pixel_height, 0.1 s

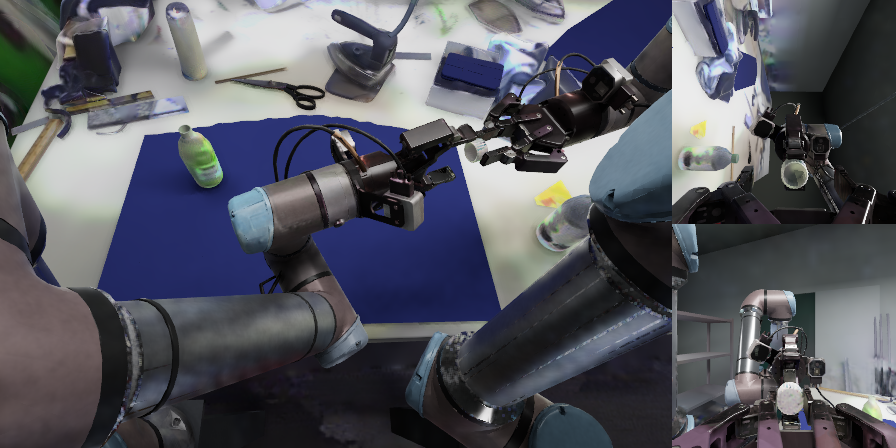R 215 394 320, -93 1 -36, -36 0 93, 30. L 184 398 311, 93 0 36, 0 -100 0, 85. Camera 745, 2 89 45, 100 -2 0

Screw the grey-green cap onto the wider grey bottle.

R489146350499500500488 L457155349500500500503
